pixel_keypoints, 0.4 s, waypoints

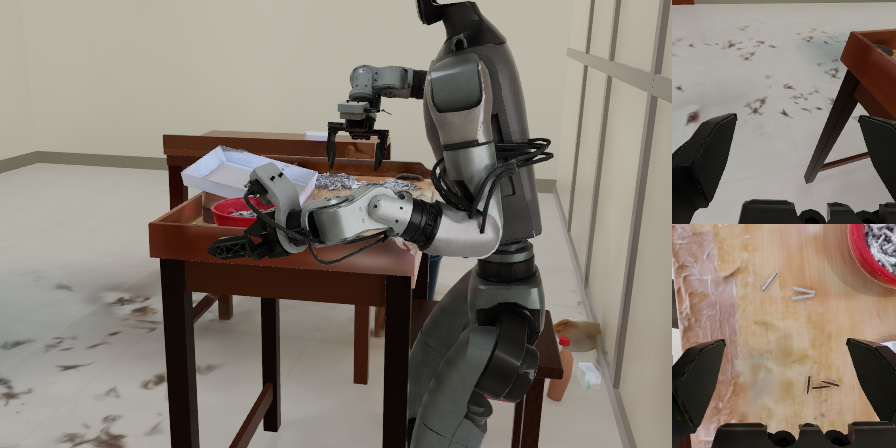R 34 -113 1332, -14 96 -24, -96 -7 28, 82. L -141 22 959, -84 15 52, 47 -28 84, 82. Camera 367, 1 -96 -27

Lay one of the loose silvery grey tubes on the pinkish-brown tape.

R521327496543416502490413492
